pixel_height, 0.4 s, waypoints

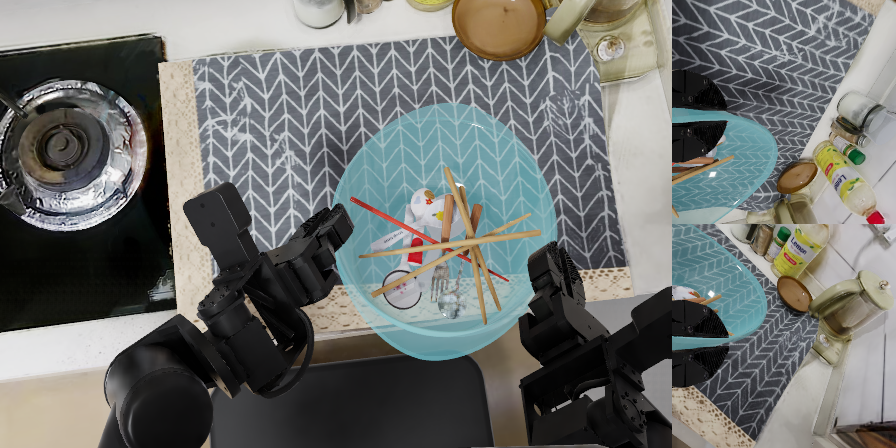R 250 774 126, 14 66 74, 75 41 -51, 8. L -3 796 175, 34 70 62, 81 -55 18, 10. Camera 946, 0 98 21, 100 0 0

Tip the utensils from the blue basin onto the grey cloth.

R580263180488504500492 L361218152489503497490
